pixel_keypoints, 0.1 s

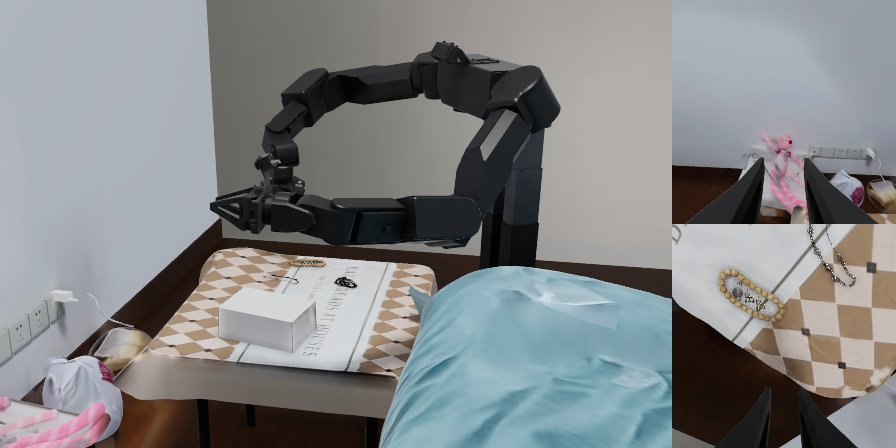R -140 -27 2102, -1 94 35, -88 16 -46, 20. L -218 -37 1480, -98 -11 15, 18 -34 92, 30. Camera 832, 0 -94 -34

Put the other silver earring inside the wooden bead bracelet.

done
